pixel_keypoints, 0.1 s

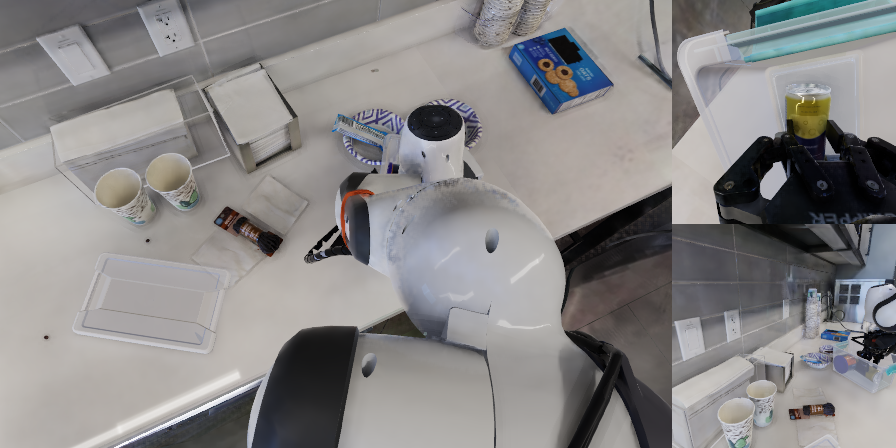R 164 11 869, 12 41 90, -93 -28 25, 43. Camera 863, 0 -40 -92

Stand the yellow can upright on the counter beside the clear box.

R584492485589540491561523486
